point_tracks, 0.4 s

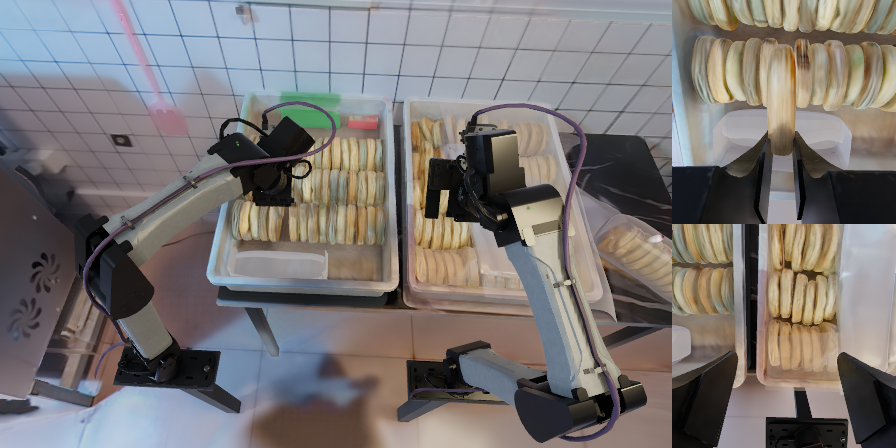R 222 -37 749, 1 -24 97, 100 4 0, 86. L -126 -51 863, -3 -2 100, 100 3 3, 16. Camera 922, 2 -51 -86
0: (477.1, 218.7, 0.633)
1: (427.4, 202.6, 0.749)
2: (484.8, 204.9, 0.749)
10: (269.3, 197.7, 0.743)
11: (285.5, 200.4, 0.863)
12: (268.3, 199.9, 0.862)

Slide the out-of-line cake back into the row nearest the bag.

0: (477.0, 218.7, 0.633)
1: (427.1, 202.6, 0.749)
2: (485.1, 204.9, 0.749)
10: (273.2, 199.8, 0.775)
11: (289.3, 202.4, 0.895)
12: (274.1, 201.8, 0.895)
